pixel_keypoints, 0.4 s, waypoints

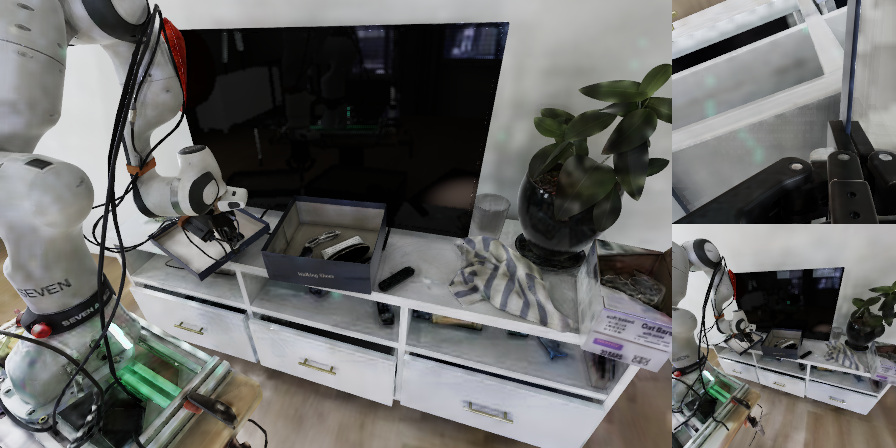R -307 77 1079, 11 76 65, -76 -36 55, 3. Camera 714, -6 -82 -57

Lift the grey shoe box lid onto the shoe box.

R384487479397535482395532477
